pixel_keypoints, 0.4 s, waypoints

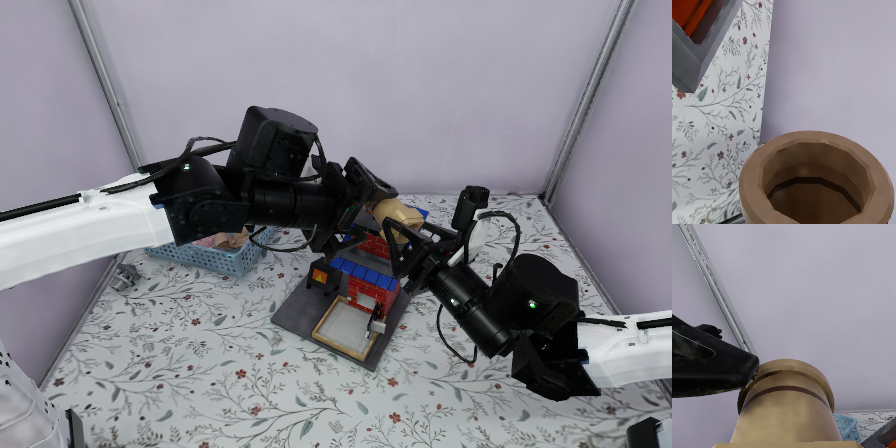R 91 4 542, -53 -68 50, 73 -6 69, 48. L 52 -14 546, 80 7 60, 45 -73 -51, 81. Camera 678, -1 -77 -64

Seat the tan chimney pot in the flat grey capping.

R626604501553506510577503493 L479471511570436503533521510
